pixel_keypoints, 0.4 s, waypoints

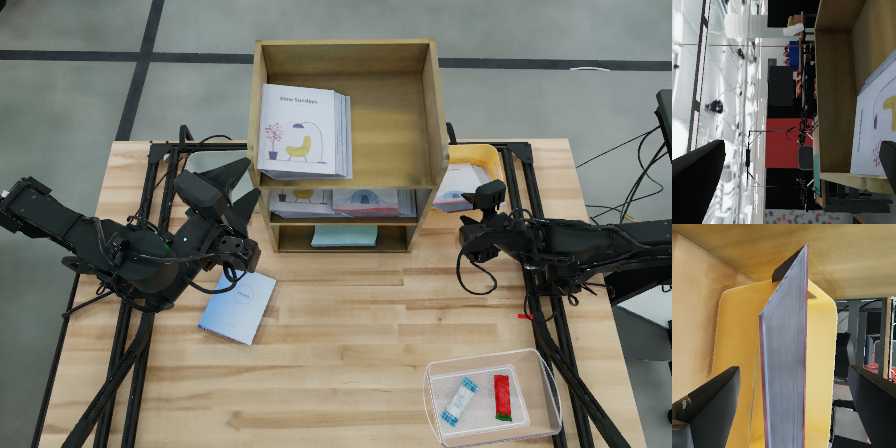R 288 -37 1009, -44 -48 76, -11 -81 -58, 56. L -125 -61 647, 56 -76 34, 1 42 91, 79. Camera 1029, -1 -41 -91

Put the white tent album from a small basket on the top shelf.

R658505528620486523621448527 L357533500419461503406405496
